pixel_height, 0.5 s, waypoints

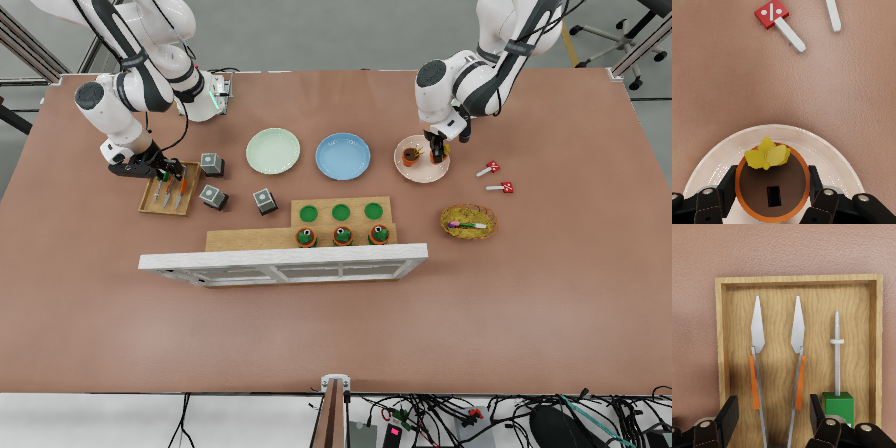R -587 870 483, -1 100 -8, -100 0 9, 62. L 339 858 561, 35 94 -2, -12 2 -99, 61. Camera 935, -2 94 33, 100 2 0

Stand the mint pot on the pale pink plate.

R171177066 L436153061498499505485
